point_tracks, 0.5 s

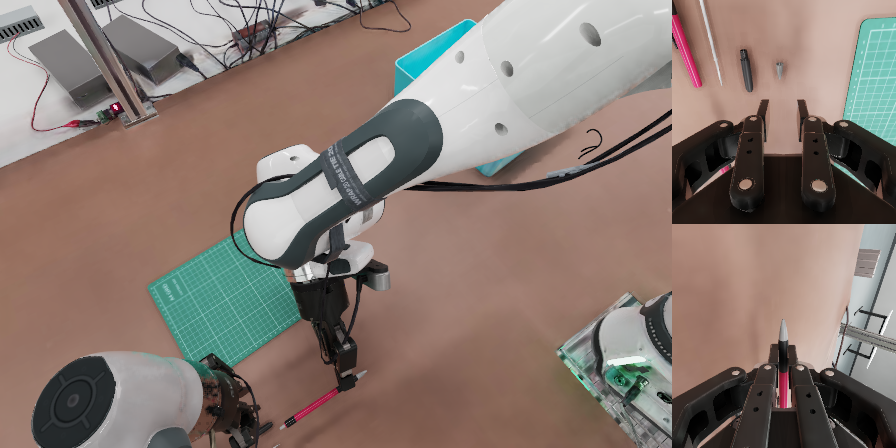R 13 235 650, 25 95 19, 35 9 -93, 10. L -133 267 651, 20 36 91, -53 -74 41, 26. Camera 764, 0 -47 -88
0: (324.5, 307.1, 0.628)
1: (341.1, 375.6, 0.664)
2: (348.4, 384.0, 0.636)
10: (210.9, 401.5, 0.542)
11: (241.1, 386.8, 0.660)
12: (254.7, 414.4, 0.642)

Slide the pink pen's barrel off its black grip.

0: (318.4, 299.9, 0.628)
1: (337.5, 368.3, 0.663)
2: (342.3, 374.0, 0.645)
10: (224.8, 407.2, 0.491)
11: (255.1, 383.8, 0.613)
12: (274.3, 419.6, 0.591)
